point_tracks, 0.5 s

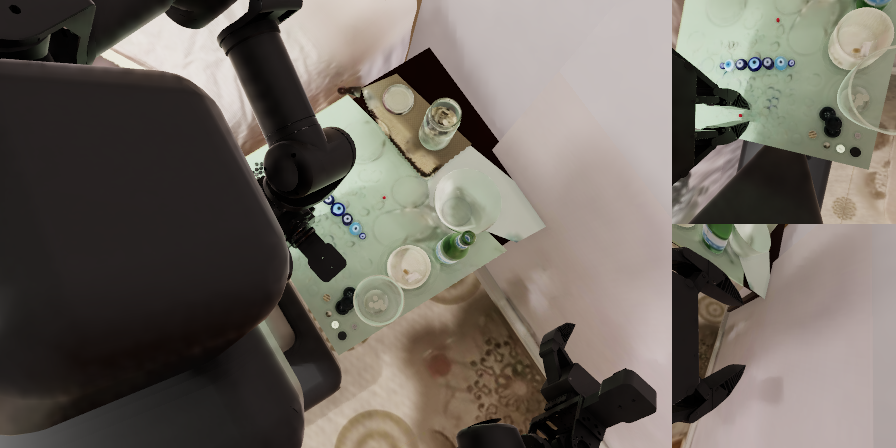R 407 188 805, 55 -47 69, 73 67 -13, 94. L -82 21 979, 0 19 98, -74 66 -13, 20. Camera 986, 0 -19 -98
0: (578.3, 397.8, 0.722)
1: (566.8, 318.7, 0.812)
2: (625.1, 369.8, 0.797)
10: (287.3, 223.0, 0.861)
11: (285.3, 242.0, 0.977)
12: (300.9, 228.3, 0.982)

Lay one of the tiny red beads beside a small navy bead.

10: (287.4, 224.0, 0.868)
11: (285.3, 242.8, 0.984)
12: (300.9, 229.0, 0.989)
